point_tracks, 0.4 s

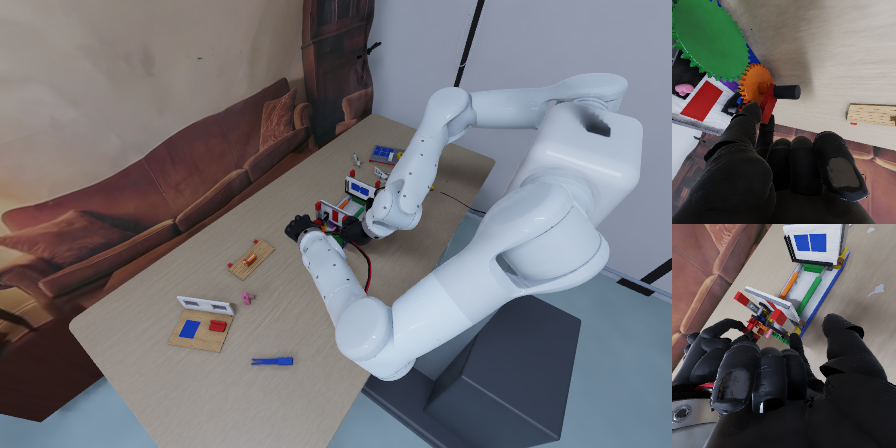R 73 -1 941, 30 -16 94, 81 -47 -34, 44, tips 0 -123 193, 2 -174 196, -6 -136 119, 4 -135 105, 26 -135 103. L -73 5 1008, 48 -16 86, -84 -39 39, 12, tips 22 140 187, 22 164 183, -2 143 106, 14 142 90, 40 133 86. Camera 843, 0 -67 -75
0: (349.1, 230.6, 0.828)
1: (350.8, 228.5, 0.952)
2: (367.9, 218.9, 0.930)
3: (0.000, -0.123, 0.193)
4: (0.002, -0.174, 0.196)
5: (-0.006, -0.136, 0.119)
6: (0.004, -0.135, 0.105)
7: (0.026, -0.135, 0.103)
10: (292.5, 232.3, 0.905)
11: (310.2, 223.7, 1.015)
12: (318.0, 227.5, 1.002)
13: (0.022, 0.140, 0.187)
14: (0.022, 0.164, 0.183)
15: (-0.002, 0.143, 0.106)
16: (0.014, 0.142, 0.090)
17: (0.040, 0.133, 0.086)

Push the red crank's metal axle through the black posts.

0: (349.1, 230.6, 0.828)
1: (350.6, 228.6, 0.952)
2: (368.1, 218.7, 0.930)
3: (0.001, -0.123, 0.193)
10: (292.6, 232.3, 0.905)
11: (308.5, 222.8, 1.018)
12: (320.2, 228.4, 0.999)
13: (0.017, 0.135, 0.190)
14: (0.019, 0.170, 0.187)
17: (0.039, 0.133, 0.086)
